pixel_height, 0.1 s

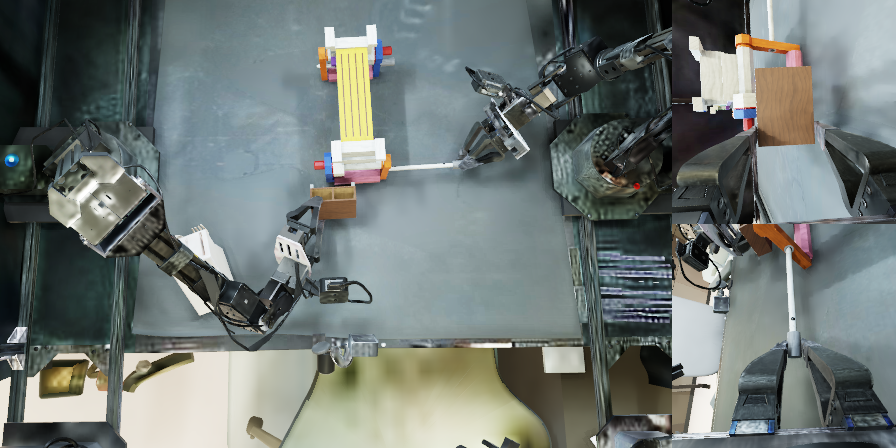R 222 985 299, -74 46 -49, -4 69 72, 13. L -41 971 202, 45 32 83, 1 93 -37, 57. Camera 1039, -1 98 18, 100 1 0

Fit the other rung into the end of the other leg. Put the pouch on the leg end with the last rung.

R460161054499500500487 L318212068500500500459
